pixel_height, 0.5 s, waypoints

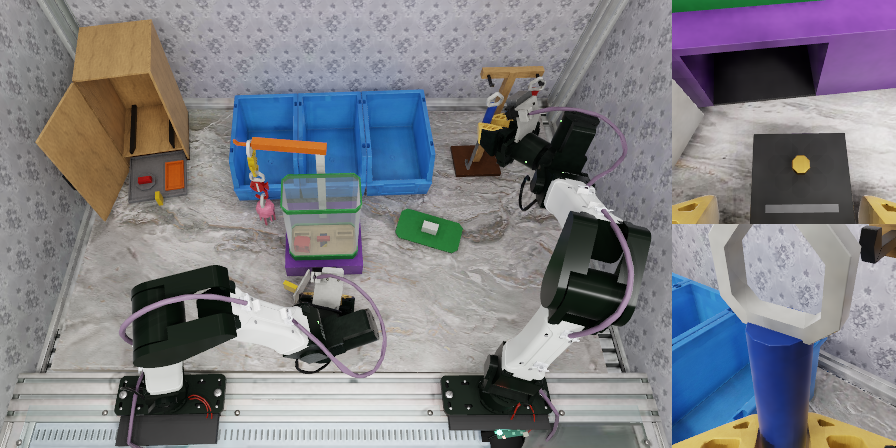R 299 714 631, -61 20 77, 78 -1 62, 16. L -18 927 345, 5 67 74, 100 1 -8, 55. Camera 943, 0 87 49, 100 0 0

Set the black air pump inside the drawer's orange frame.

R486125228500500500484 L331296021498500498501
